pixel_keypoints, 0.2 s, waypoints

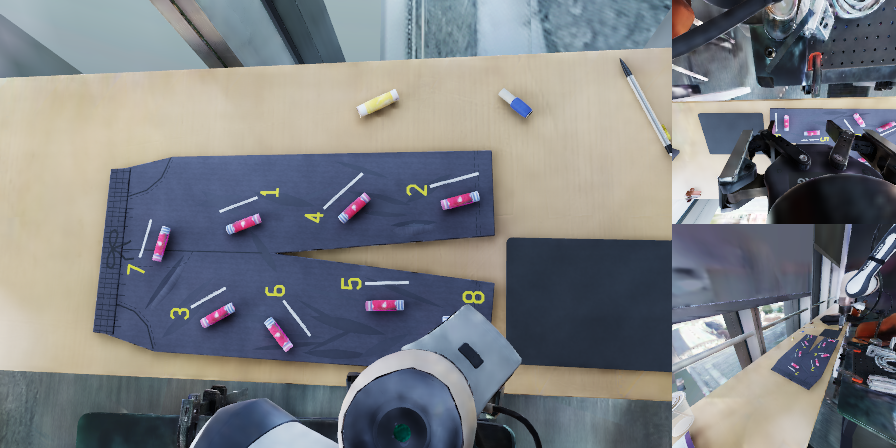R 98 177 687, 18 17 97, -98 -2 18, 85. Camera 850, -17 -17 -97

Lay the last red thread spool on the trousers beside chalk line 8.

R585755502637745502546736501
